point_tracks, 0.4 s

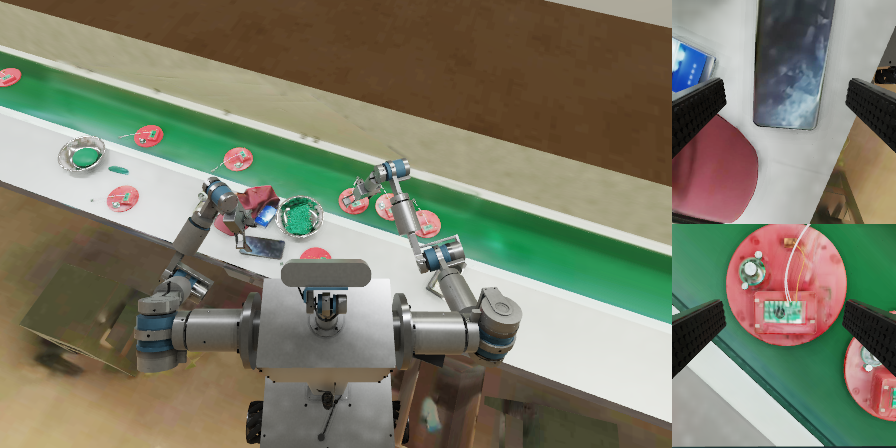R 86 -92 1555, -15 19 97, 91 -36 21, 92. L -315 59 1438, 14 48 87, -6 88 -48, 93. Camera 1364, 2 -47 -88
0: (363.5, 193.4, 1.439)
1: (344.6, 206.1, 1.543)
2: (369.2, 196.6, 1.567)
10: (240.9, 224.3, 1.334)
11: (249.8, 253.3, 1.411)
12: (254.8, 226.3, 1.464)

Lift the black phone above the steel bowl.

0: (363.6, 194.5, 1.441)
1: (344.7, 207.3, 1.546)
2: (369.6, 197.7, 1.570)
10: (243.4, 225.3, 1.339)
11: (250.9, 254.2, 1.416)
12: (258.3, 227.5, 1.469)
